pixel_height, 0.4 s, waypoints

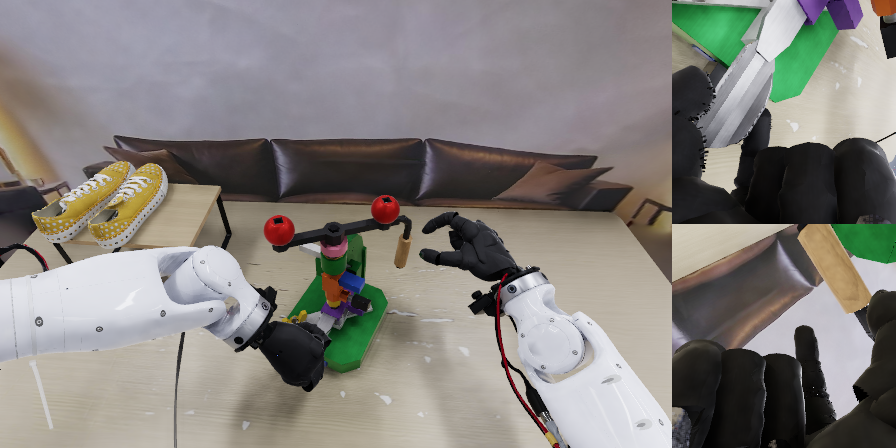R 160 471 444, -95 17 25, -25 0 -97, 42, tips -51 -118 198, -29 -167 200, -42 -128 96, -29 -131 86, -8 -124 83. L -56 606 309, 3 91 41, 90 16 -42, 34, tips -19 129 202, -12 169 187, -28 134 93, -16 135 89, 2 128 78. Camera 686, -1 69 73, 100 1 0

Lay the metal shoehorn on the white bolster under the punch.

R428243215500500500502t501499500i501501500r500500500 L309348081500500499466t500500500i500500500m500500500r500500500
